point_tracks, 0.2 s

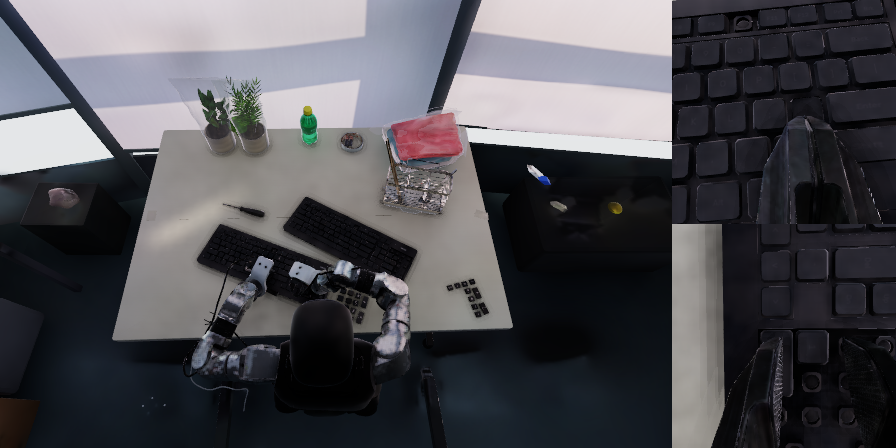R -94 192 1141, -50 24 83, 36 -81 45, 30. L -198 150 1168, 32 -30 90, 89 42 -18, 0. Camera 1129, 1 -46 -89
0: (324.0, 282.4, 1.041)
1: (302.1, 293.9, 1.130)
2: (308.6, 279.5, 1.152)
10: (252.9, 289.2, 1.060)
11: (275.5, 273.2, 1.167)
12: (270.0, 270.4, 1.170)

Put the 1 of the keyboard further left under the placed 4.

0: (324.2, 282.9, 1.045)
1: (302.4, 294.0, 1.134)
2: (308.8, 279.6, 1.156)
10: (252.8, 294.5, 1.068)
11: (274.7, 281.3, 1.178)
12: (269.2, 278.6, 1.182)
